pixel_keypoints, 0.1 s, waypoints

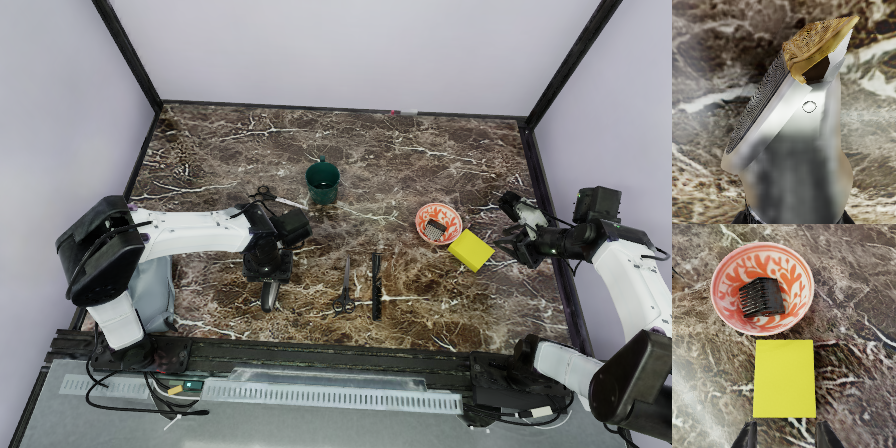R 366 32 820, -47 -3 88, 71 -60 36, 32. L -147 126 883, -2 49 87, 100 6 -1, 42. Camera 866, 1 -48 -88

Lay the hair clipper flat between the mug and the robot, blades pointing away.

R721528499660534500673511499 L429548497442579498434579497
